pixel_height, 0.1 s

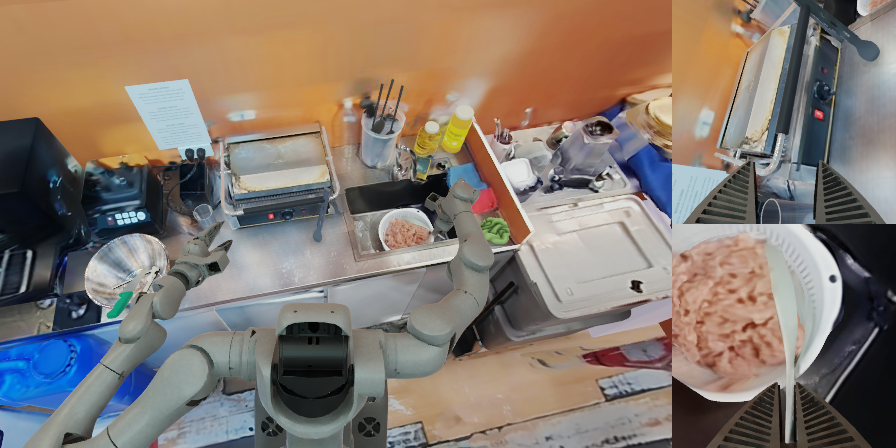R 423 1341 751, -1 99 11, 68 -8 73, 12. L -320 1025 565, 22 50 84, 28 79 -55, 57. Camera 1450, 1 86 51, 100 -2 0

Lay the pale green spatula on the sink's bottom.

R438230139504498508488 L224234425500500500501
